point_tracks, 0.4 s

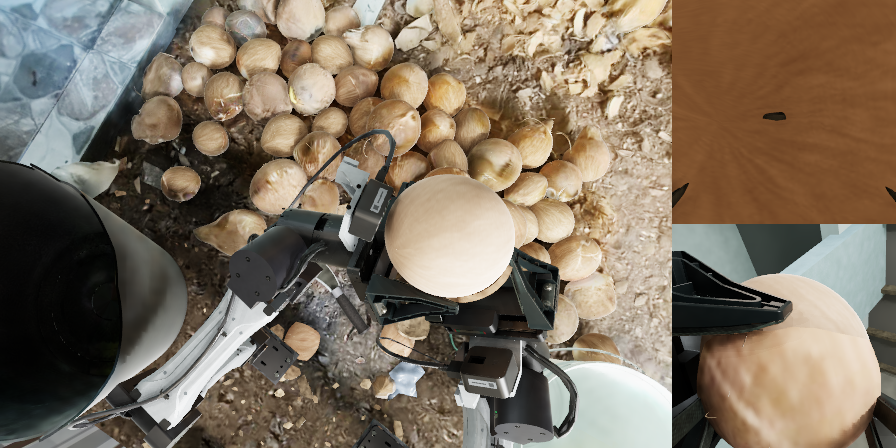R 127 37 404, -53 -63 -56, 77 -8 -63, 81. L 115 37 406, 89 14 -44, -38 78 -50, 90. Camera 1099, 0 -16 -99
0: (506.4, 325.2, 0.472)
1: (421.6, 264.0, 0.436)
2: (523.8, 261.9, 0.372)
10: (343.6, 241.7, 0.459)
11: (440.4, 312.5, 0.378)
12: (467.5, 217.9, 0.433)

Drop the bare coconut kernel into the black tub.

0: (505.6, 325.1, 0.473)
1: (425.5, 264.9, 0.434)
2: (511.7, 262.7, 0.378)
10: (338.4, 237.9, 0.448)
11: (438.2, 302.1, 0.364)
12: (463.6, 208.8, 0.418)
